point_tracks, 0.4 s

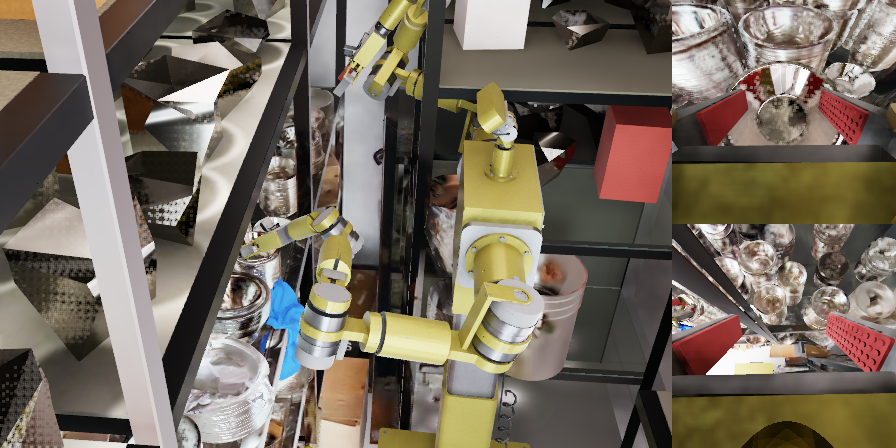R 7 -374 2078, -55 65 52, 14 -55 82, 83. L -207 55 1913, -53 19 82, 74 -38 56, 76. Camera 1263, 0 -83 -56
0: (363.7, 53.9, 2.015)
1: (336.1, 95.2, 2.035)
2: (341.2, 80.1, 2.120)
10: (276.3, 237.5, 1.814)
11: (269.0, 238.4, 1.940)
12: (238.6, 253.3, 1.886)

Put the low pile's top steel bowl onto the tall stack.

0: (363.7, 53.8, 2.015)
1: (336.1, 95.1, 2.035)
2: (341.2, 80.0, 2.120)
10: (276.7, 238.9, 1.816)
11: (270.6, 239.3, 1.944)
12: (238.2, 255.4, 1.887)
